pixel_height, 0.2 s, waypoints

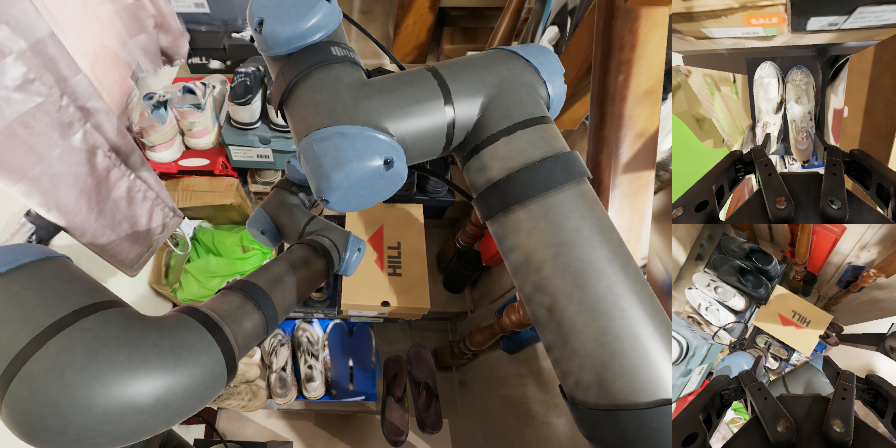R 16 453 339, 18 97 17, 46 7 -89, 78. L -91 829 427, -6 100 1, 100 6 -6, 60. Camera 1355, -2 87 50, 100 2 0

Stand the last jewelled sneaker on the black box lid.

done
